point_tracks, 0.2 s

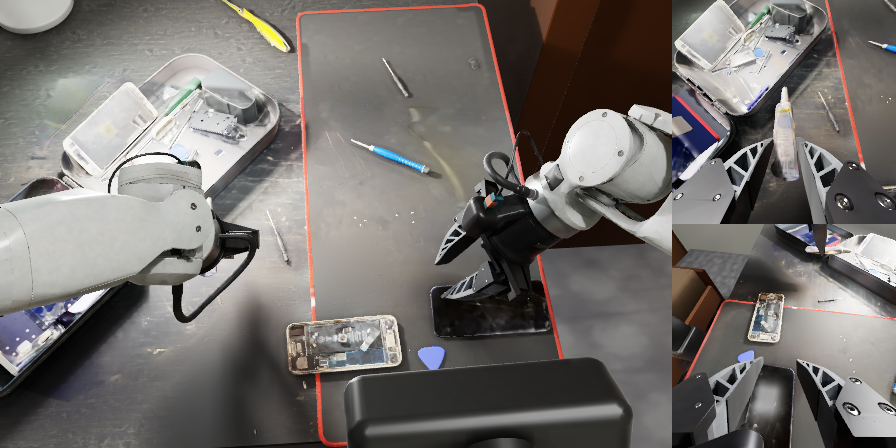R 137 61 925, -59 50 63, -17 -84 51, 40. L -160 30 951, 0 11 99, 100 -1 0, 27. Camera 910, 0 -52 -86
0: (527.8, 224.7, 0.849)
1: (458.8, 298.6, 0.909)
2: (446.2, 253.7, 0.940)
10: (184.6, 240.4, 0.831)
11: (223.3, 248.6, 0.951)
12: (184.8, 248.8, 0.951)

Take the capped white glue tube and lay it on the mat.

0: (515.2, 222.9, 0.849)
1: (448.0, 298.1, 0.909)
2: (434.6, 253.7, 0.939)
10: (189.3, 248.4, 0.827)
11: (225.3, 257.7, 0.945)
12: (195.3, 256.2, 0.947)
